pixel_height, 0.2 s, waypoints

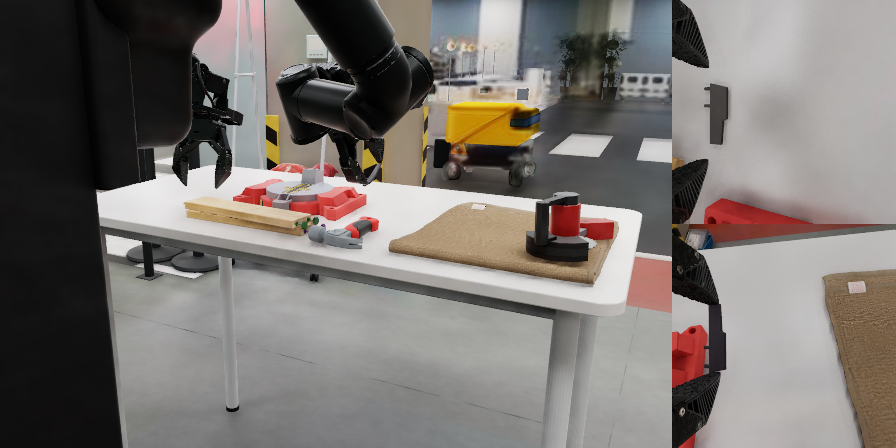R 77 261 1304, 37 82 44, -47 57 -68, 65. L -315 322 1405, -10 96 -24, 92 0 -39, 83. Camera 349, 0 27 96, 100 0 0

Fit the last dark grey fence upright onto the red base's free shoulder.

R367174087496486487490 L199191028500501501499
